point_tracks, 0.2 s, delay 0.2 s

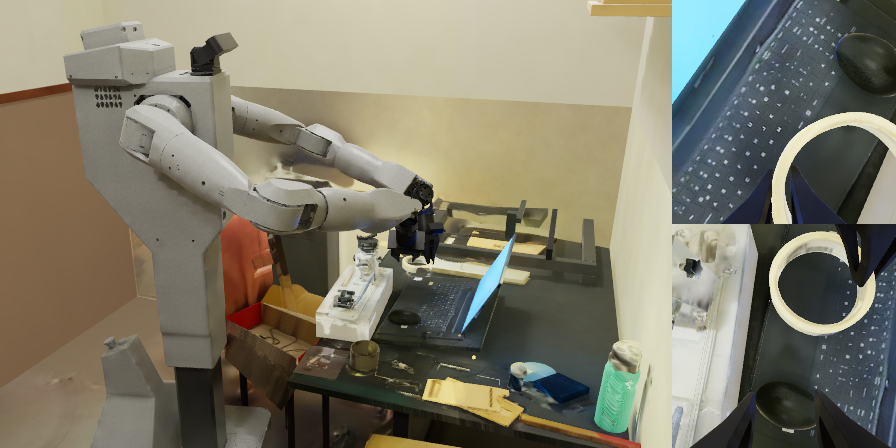R 204 100 1822, 8 63 77, 99 6 -15, 37. L 292 115 1929, 10 98 -18, -98 7 -17, 11. Camera 933, 0 -94 -34
0: (406.4, 232.9, 1.729)
1: (396.2, 257.6, 1.826)
2: (415.6, 258.9, 1.818)
10: (425.5, 223.1, 1.950)
11: (425.6, 261.4, 1.926)
12: (435.1, 260.7, 1.931)

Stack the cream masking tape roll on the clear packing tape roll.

0: (408.1, 230.5, 1.749)
1: (397.5, 255.5, 1.845)
2: (416.4, 256.5, 1.838)
10: (426.5, 224.1, 1.939)
11: (427.5, 262.6, 1.915)
12: (434.8, 262.1, 1.919)
